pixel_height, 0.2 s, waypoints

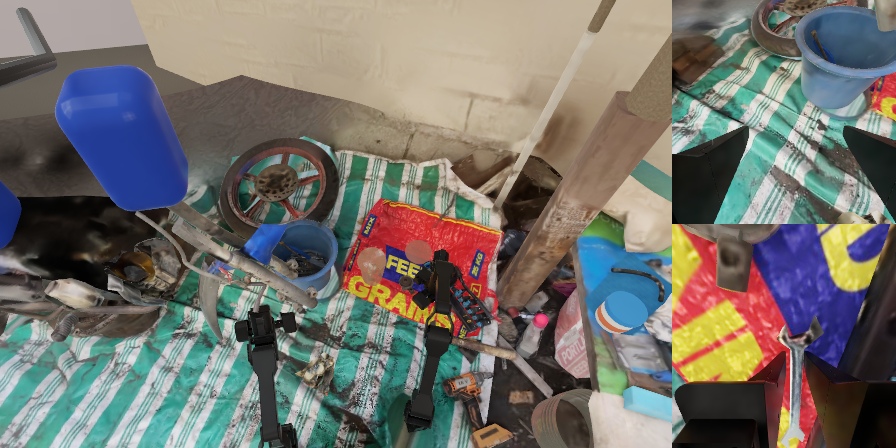R 381 1459 699, 5 100 4, 78 -6 62, 13. L -227 1246 526, -14 65 74, 98 0 19, 86. Camera 1518, 0 81 59, 100 0 0

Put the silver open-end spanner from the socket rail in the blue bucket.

R432295078508502504487 L267317272500500500500
